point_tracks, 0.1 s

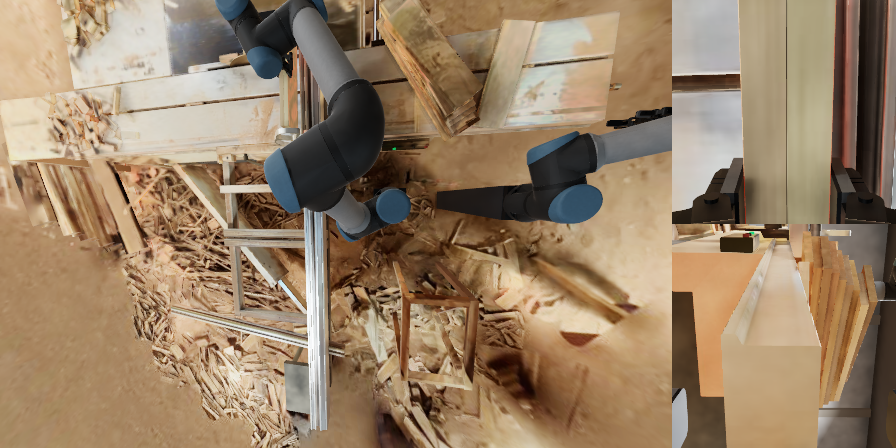R 1055 -386 754, -98 -9 17, -18 13 -98, 85. L -193 -559 760, 19 -12 98, 98 3 -18, 32. Camera 955, -18 13 -97
0: (664.3, 118.9, 0.733)
1: (607.5, 124.0, 0.805)
2: (641.4, 113.3, 0.703)
10: (267.3, 50.0, 0.643)
11: (290.5, 72.2, 0.756)
12: (277.4, 73.6, 0.765)

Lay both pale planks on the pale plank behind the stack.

0: (673.7, 155.0, 0.724)
1: (617.1, 151.8, 0.793)
2: (653.1, 145.0, 0.691)
10: (261.8, 12.0, 0.528)
11: (285.7, 45.9, 0.643)
12: (279.8, 45.4, 0.646)
